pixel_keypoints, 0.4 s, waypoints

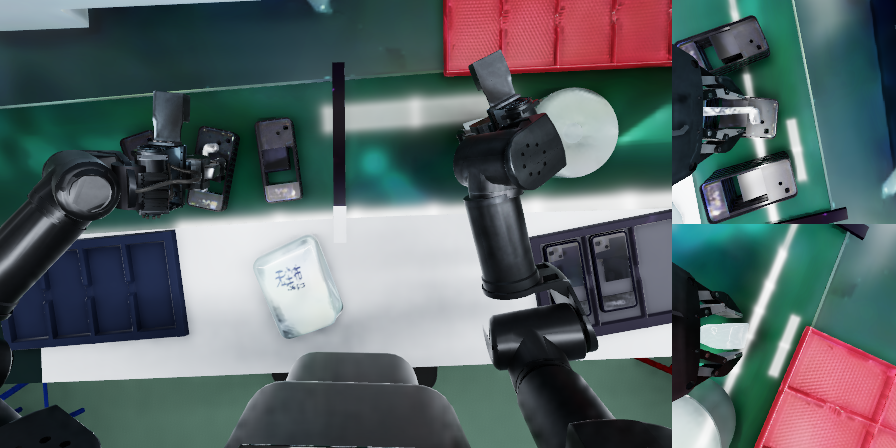R 278 -185 822, -3 -25 97, 90 -42 -8, 56. L -252 -116 811, 8 -26 96, 99 13 -4, 48. Camera 861, -5 9 -99

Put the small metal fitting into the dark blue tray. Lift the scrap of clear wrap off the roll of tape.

R667362507625371506658347506 L345425507387415507355409506
